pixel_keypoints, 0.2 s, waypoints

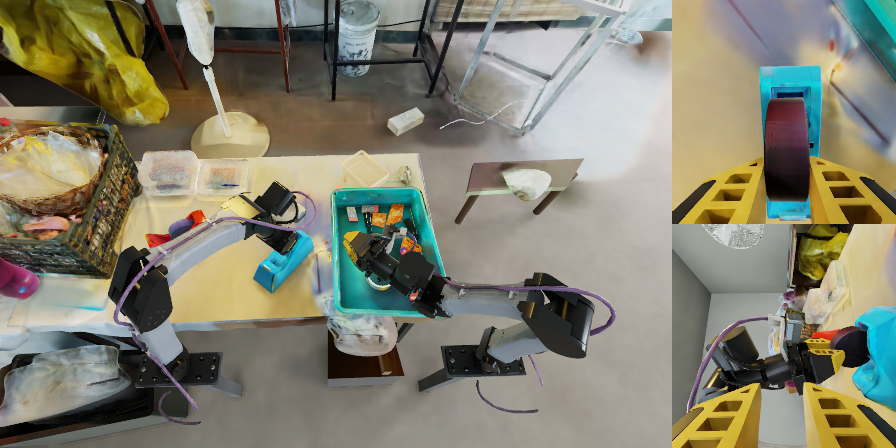R 32 39 859, -76 -56 33, 0 51 86, 23. L -146 40 969, 17 25 95, 79 54 -28, 22. Camera 987, 2 -50 -87

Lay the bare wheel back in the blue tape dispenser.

R553568500513519504513529496 L433507503452527504444519501
